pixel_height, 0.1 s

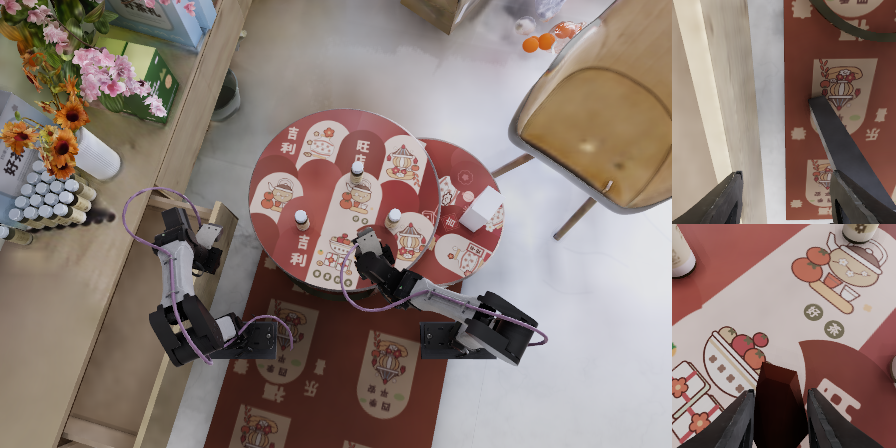R 72 1184 238, -34 68 65, 88 -2 47, 27. L -362 1189 195, 4 100 -3, 96 -5 -26, 45. Camera 1262, 0 97 25, 100 0 0

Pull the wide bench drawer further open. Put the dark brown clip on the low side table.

R359247051506507505473 L206261077502500503501
